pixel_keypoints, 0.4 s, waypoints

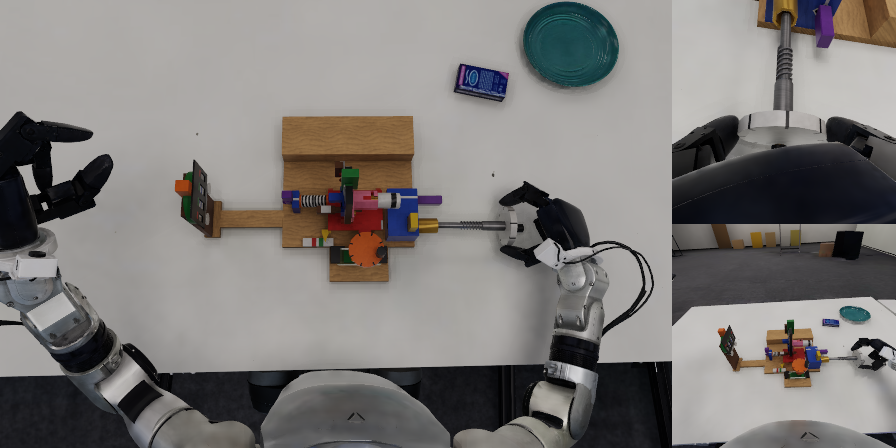R 279 2 801, -72 4 70, -2 -100 4, 63, tips -22 44 120, -25 122 120, -53 46 56. L -234 -74 469, 81 -52 27, -17 -65 -74, 24, tips 7 67 123, 13 107 122, 51 52 62. Camera 832, 0 -22 -98

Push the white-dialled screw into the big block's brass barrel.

R741497501664533501664471500i500500500 L139482499244354495271413504t500501500i500499500
